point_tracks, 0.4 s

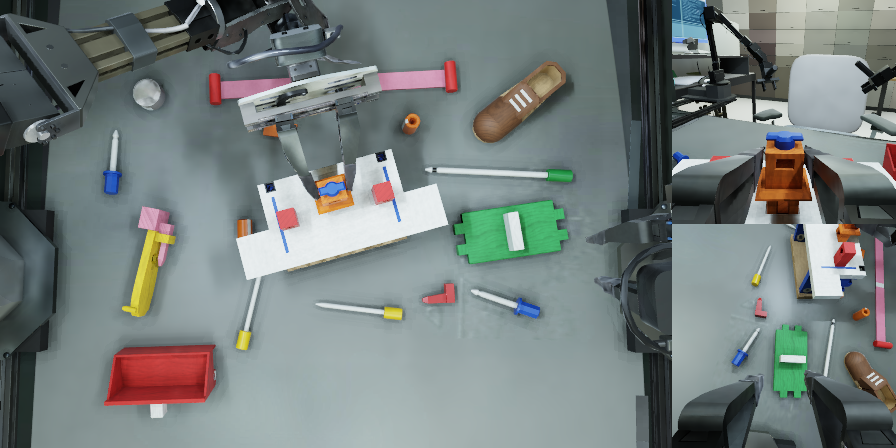R 270 36 530, -50 1 86, -18 -98 -10, 35. L -5 -41 570, 25 97 -8, -97 25 -5, 28. Camera 714, -1 -7 -100
0: (742.4, 267.7, 0.427)
1: (606.6, 286.5, 0.533)
2: (599.5, 233.4, 0.528)
10: (304.1, 81.8, 0.579)
11: (309.7, 191.6, 0.569)
12: (352.2, 181.0, 0.571)

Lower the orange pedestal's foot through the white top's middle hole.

0: (742.3, 267.6, 0.427)
1: (606.6, 286.1, 0.533)
2: (599.6, 233.6, 0.528)
10: (302.9, 85.9, 0.598)
11: (321.1, 189.2, 0.588)
12: (338.3, 184.7, 0.589)
